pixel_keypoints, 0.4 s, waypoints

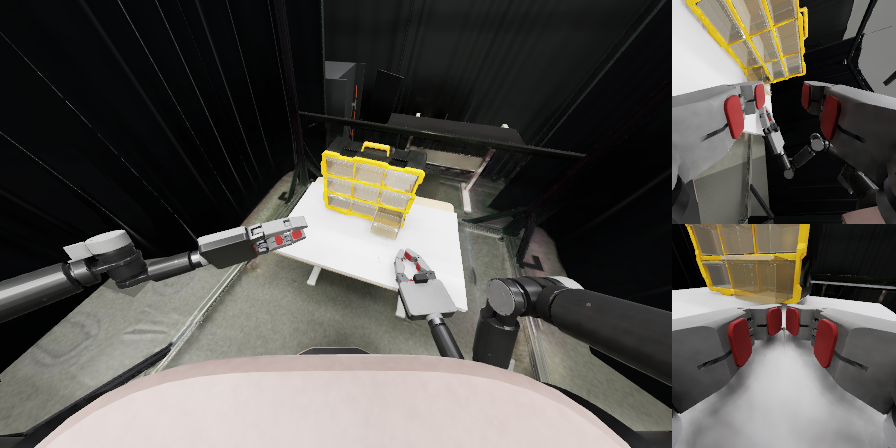R 276 114 770, -6 -63 77, 100 -5 4, 12. L -104 13 591, 89 -27 36, 21 -45 -87, 61. Base. Camera 681, 0 -66 -75

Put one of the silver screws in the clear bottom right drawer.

R580558497567534520572533519 L428523500468499507466513493 B500500500
